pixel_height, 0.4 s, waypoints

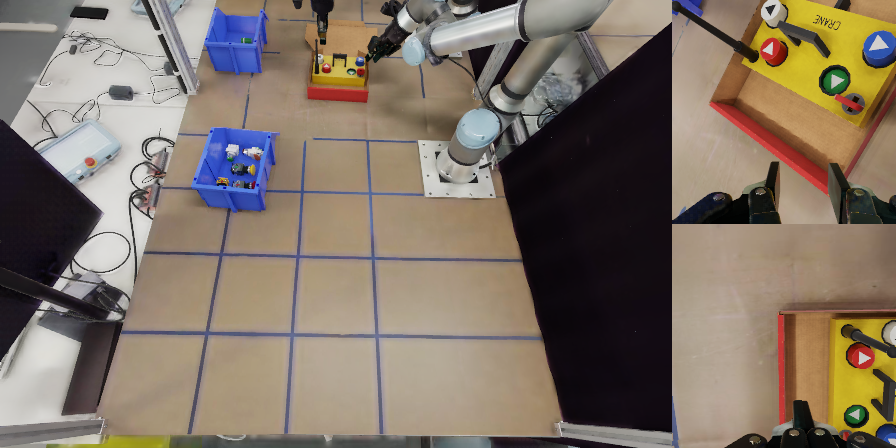R -20 772 1118, 2 100 0, 5 0 100, 0. L 160 842 1128, -52 84 10, 79 43 44, 36. Camera 1020, 3 89 46, 100 -3 0

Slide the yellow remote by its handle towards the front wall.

R320022205496496484500 L372059177500500500499
